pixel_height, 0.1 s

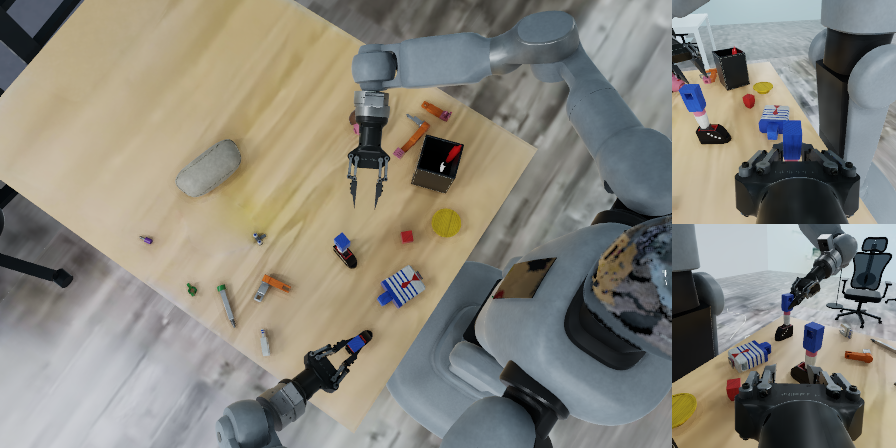R 47 1236 329, -8 38 -92, -100 0 8, 43. L 24 1247 25, 68 51 53, 62 0 -79, 24. Camera 1356, -1 97 22, 100 1 0

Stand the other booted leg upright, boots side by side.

R369201162510496511491 L358329142501511511476
